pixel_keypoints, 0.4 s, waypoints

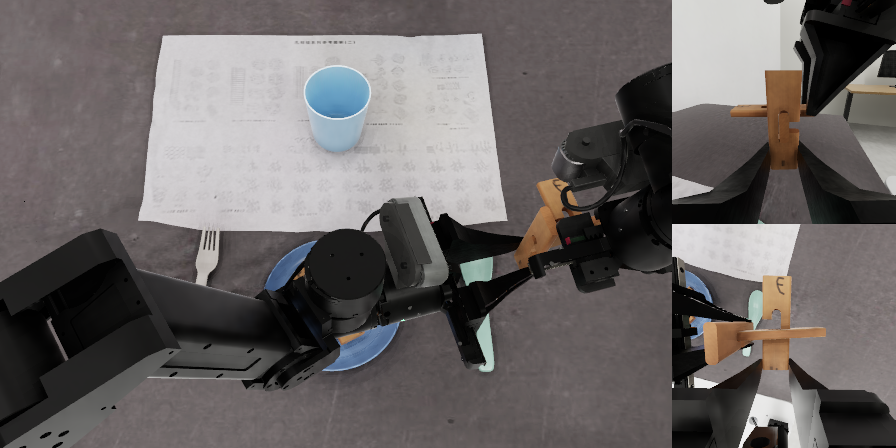R 226 33 606, -7 28 96, 97 -22 14, 27. L 171 33 647, 96 -23 14, 27 85 -44, 27. Camera 712, 1 -45 -89

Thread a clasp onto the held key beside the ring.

R828500499745560503766552497 L578586504702555513694527494
